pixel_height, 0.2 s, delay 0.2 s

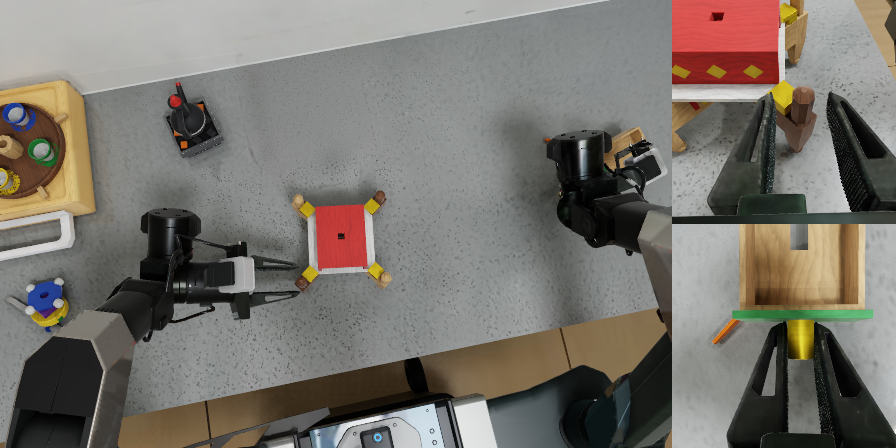R 410 843 259, 46 74 49, 46 27 -85, 14. L -69 792 82, 94 34 6, 6 0 -100, 30. Camera 902, 0 98 21, 100 0 0

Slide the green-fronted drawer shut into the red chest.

R554188120475465474486 L300282100499501501492
